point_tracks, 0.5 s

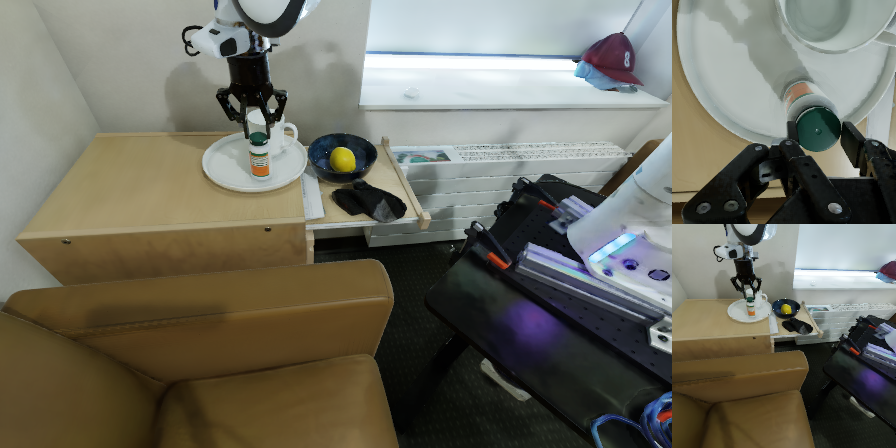R -172 -200 653, -7 68 73, 99 -2 11, 38. Camera 509, 6 -68 -73
0: (249.9, 75.7, 0.566)
1: (244.1, 132.6, 0.650)
2: (271.2, 133.0, 0.657)

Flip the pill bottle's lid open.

0: (247.6, 85.2, 0.534)
1: (246.3, 130.3, 0.642)
2: (269.2, 130.4, 0.647)
